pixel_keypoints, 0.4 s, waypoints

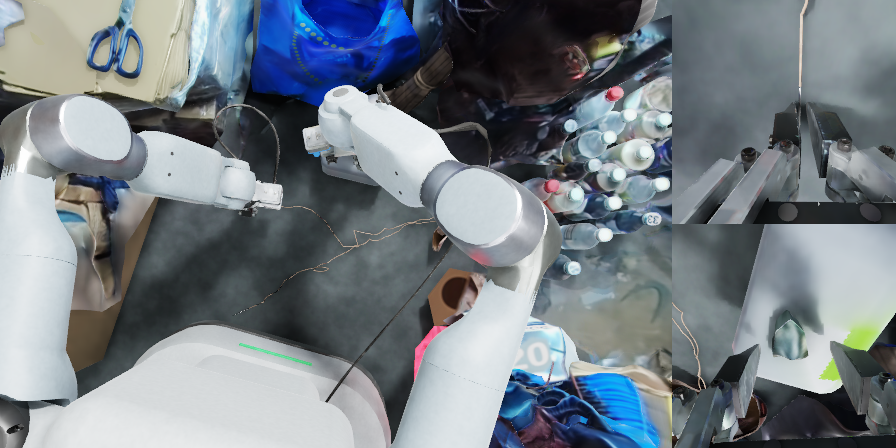R 68 -163 1055, 18 3 98, -18 -98 6, 54. L -205 -55 1196, -1 7 100, -12 99 -7, 9. Camera 1203, 0 -6 -100

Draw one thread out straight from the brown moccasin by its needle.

R523377500533419500527368500 L413461502421476503422464502
